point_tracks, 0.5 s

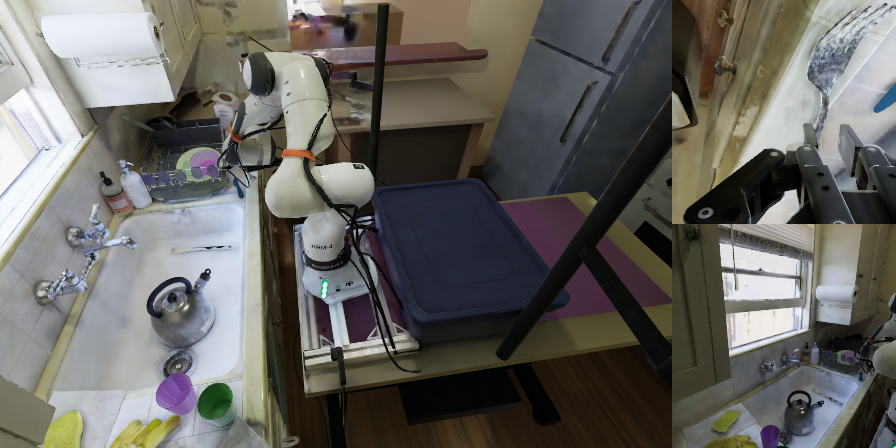R -391 -247 1459, -36 36 86, -84 28 -46, 24. Camera 865, 0 -73 -69
0: (251.3, 153.2, 1.355)
1: (252.4, 167.1, 1.469)
2: (242.8, 169.0, 1.448)

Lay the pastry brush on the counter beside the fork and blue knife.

0: (252.5, 151.0, 1.279)
1: (252.1, 167.0, 1.389)
2: (241.8, 168.1, 1.367)
